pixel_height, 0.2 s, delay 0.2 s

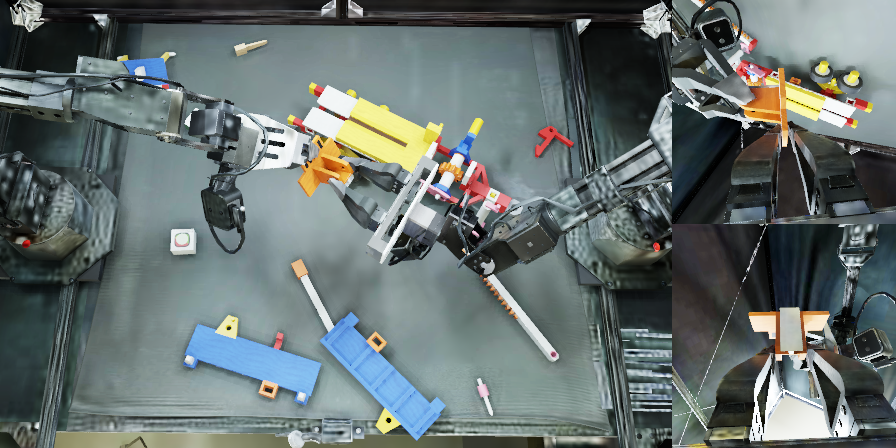R 11 766 362, -86 1 52, -52 -5 -86, 26. L -33 753 389, 61 77 16, -75 51 41, 5. Camera 993, 0 93 35, 100 0 0

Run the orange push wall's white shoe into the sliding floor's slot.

R342174228500500500513 L309152240500500500495
